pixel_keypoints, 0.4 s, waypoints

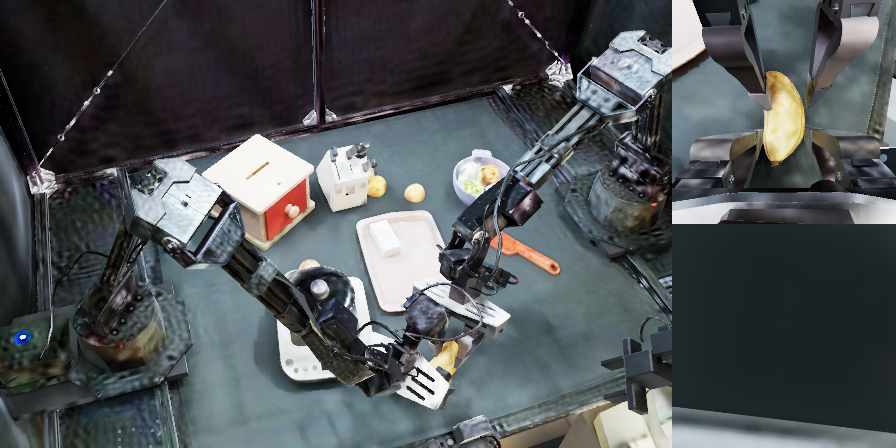R 177 200 1050, -7 90 44, -73 -35 59, 30. L 154 238 1056, 59 21 78, 68 39 -62, 35. Camera 965, 0 -67 -75

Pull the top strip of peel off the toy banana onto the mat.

R623601512622707513599687510 L559721501610737503586712500
